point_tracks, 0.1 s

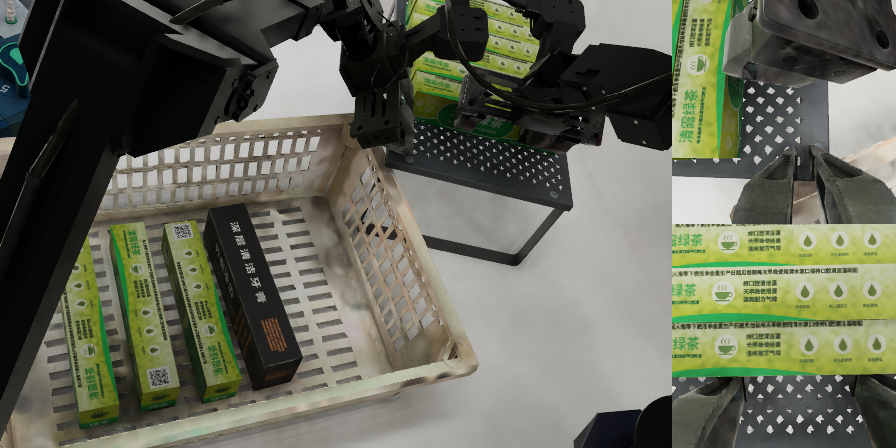R 177 -105 842, -18 9 98, 96 22 15, 69. L 73 -90 806, 37 56 74, -6 81 -58, 8. Camera 713, 26 -56 -78
0: (541.9, 103.8, 0.725)
1: (456.9, 120.6, 0.835)
2: (530.9, 139.3, 0.849)
10: (366.4, 59.5, 0.717)
11: (403.8, 150.0, 0.798)
12: (404.0, 130.8, 0.814)

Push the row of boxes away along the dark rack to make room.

0: (547.0, 106.1, 0.717)
1: (460.7, 121.9, 0.828)
2: (535.2, 140.7, 0.842)
10: (364.4, 60.9, 0.717)
11: (399.8, 152.8, 0.797)
12: (400.0, 134.6, 0.813)
